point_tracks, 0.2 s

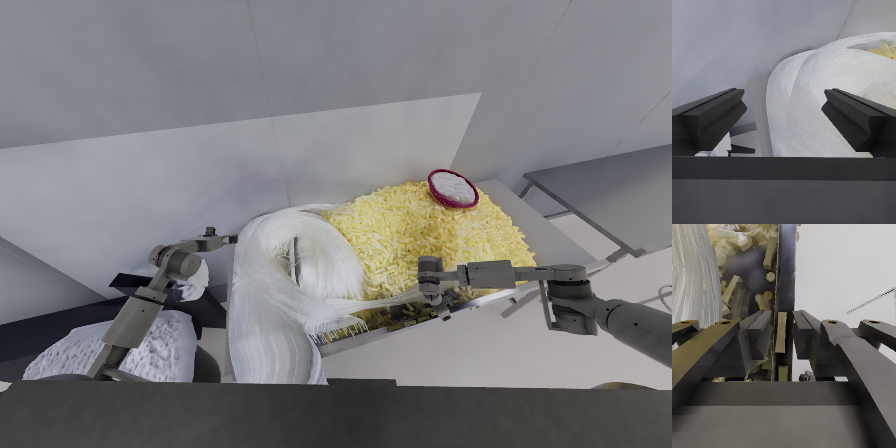R 425 348 925, 45 46 76, 31 72 -62, 21. L -454 53 943, 2 -9 100, 100 0 -2, 74. Base. Camera 989, 0 -67 -74
0: (437.8, 304.2, 0.833)
1: (438.1, 305.1, 0.937)
2: (444.3, 314.8, 0.912)
10: (209.5, 241.7, 0.823)
11: (237.4, 236.8, 0.942)
12: (214.7, 236.9, 0.944)
base: (0.000, 0.000, 0.000)

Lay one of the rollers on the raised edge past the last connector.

0: (441.2, 303.9, 0.827)
1: (438.2, 303.8, 0.936)
2: (445.9, 313.5, 0.911)
10: (209.4, 241.8, 0.824)
11: (237.3, 236.9, 0.942)
12: (214.7, 236.9, 0.944)
